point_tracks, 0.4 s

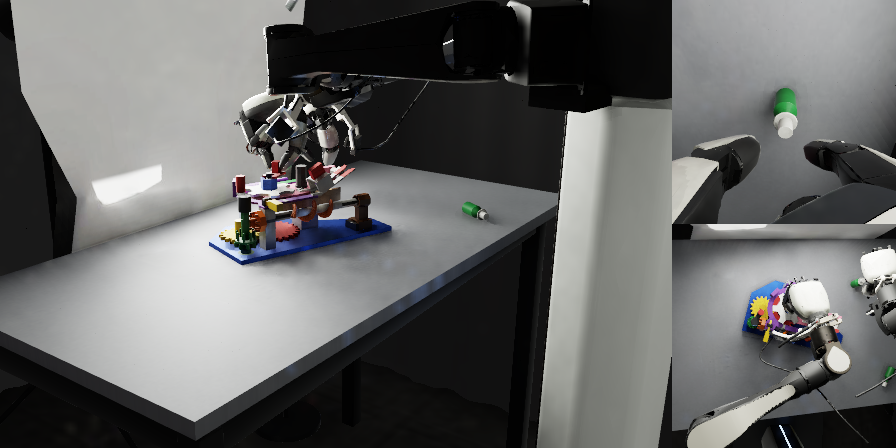R -38 -144 1714, 13 89 43, -75 -20 63, 32, tips -12 -101 80, -12 -43 86, -23 -74 14, -41 -74 7, -58 -73 -5. L -112 -111 1490, 3 88 47, -91 -16 37, 11, tips 13 -90 76, 14 -52 75, 18 -72 14, 35 -73 4, 53 -71 -3. Camera 492, 0 -95 -31
0: (311.0, 105.7, 1.662)
1: (327.6, 159.9, 1.697)
2: (309.9, 156.4, 1.730)
3: (-0.012, -0.101, 0.080)
4: (-0.012, -0.043, 0.086)
5: (-0.023, -0.074, 0.014)
6: (-0.041, -0.074, 0.007)
7: (-0.058, -0.073, -0.005)
10: (272.6, 105.7, 1.433)
11: (269.9, 164.6, 1.495)
12: (284.5, 166.8, 1.484)
13: (0.013, -0.090, 0.076)
14: (0.014, -0.052, 0.075)
15: (0.018, -0.072, 0.014)
16: (0.035, -0.073, 0.004)
17: (0.053, -0.071, -0.003)

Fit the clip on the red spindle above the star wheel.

0: (311.0, 105.6, 1.662)
1: (328.6, 160.0, 1.696)
2: (308.9, 156.2, 1.732)
3: (-0.012, -0.100, 0.080)
10: (269.3, 107.1, 1.423)
11: (269.2, 166.7, 1.484)
12: (279.6, 168.3, 1.475)
